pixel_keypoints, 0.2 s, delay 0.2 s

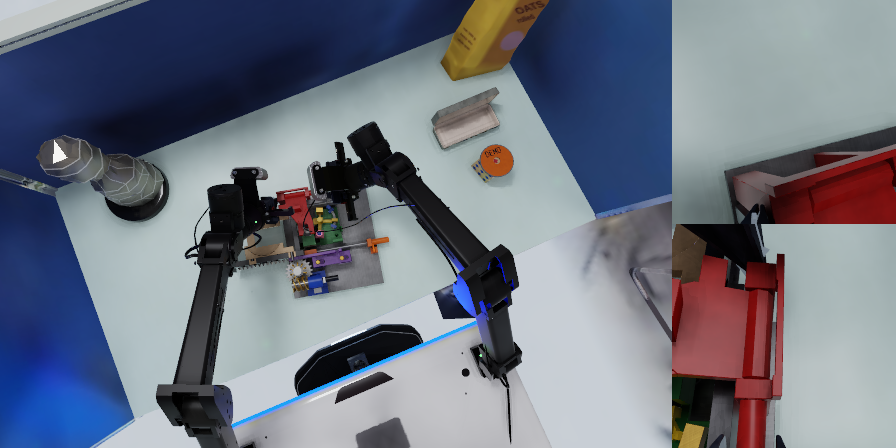R -35 -76 902, -72 20 66, -17 -98 11, 21. L -139 -51 903, 36 -39 85, 92 1 -39, 0. Camera 968, 0 -15 -99

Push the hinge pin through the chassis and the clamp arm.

R532425486491458488489437487 L413497499447467497439467497
